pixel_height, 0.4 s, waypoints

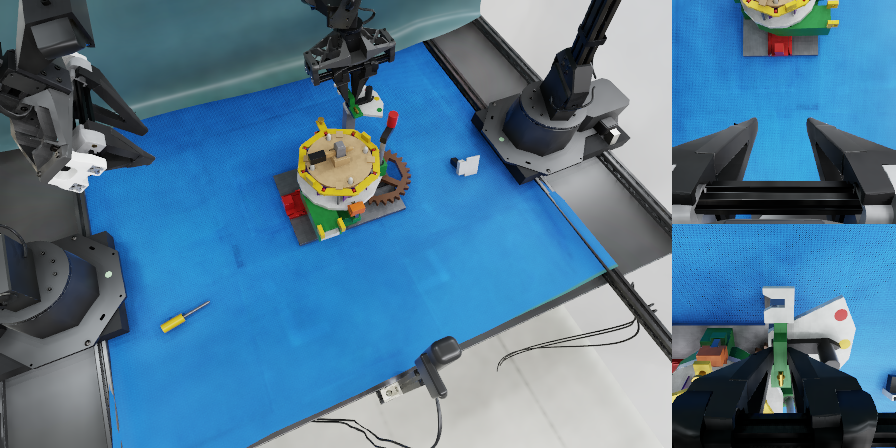R 37 512 541, 4 100 0, 92 -4 39, 9. L -216 348 283, 52 82 25, 37 5 -93, 37. Camera 646, 2 89 46, 100 -2 0

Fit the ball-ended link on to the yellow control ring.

R345095134500464500491 L141142299500500500501
